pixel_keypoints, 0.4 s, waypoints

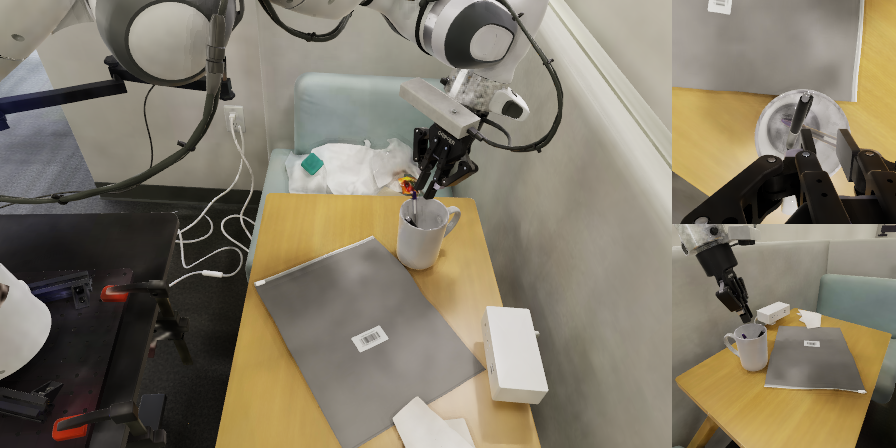R 159 -64 825, -30 78 55, -55 -61 56, 23. Camera 713, 0 -71 -71

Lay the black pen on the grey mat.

R607414550588510539570486542
